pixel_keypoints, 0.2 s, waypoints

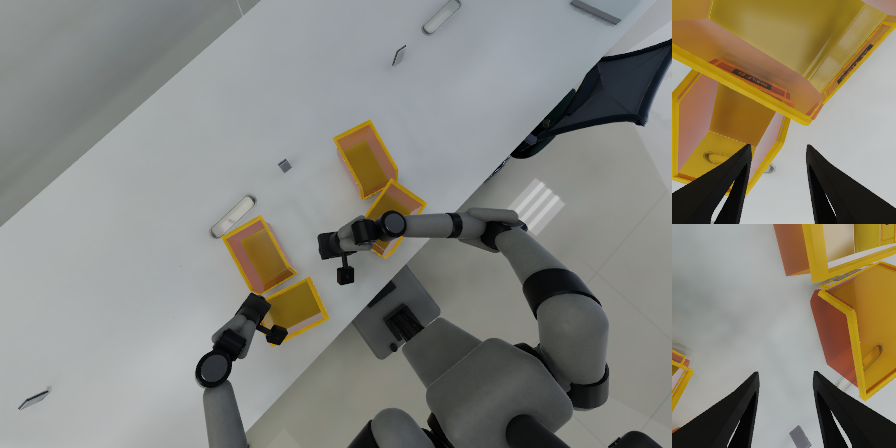R -25 77 765, -36 29 89, -91 10 -40, 44. L -233 239 753, -7 -4 100, -57 82 -1, 44. Camera 965, 0 -11 -99

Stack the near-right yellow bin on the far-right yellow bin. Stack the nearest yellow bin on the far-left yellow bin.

R531508510525528506503526510 L415658498424651499433616500
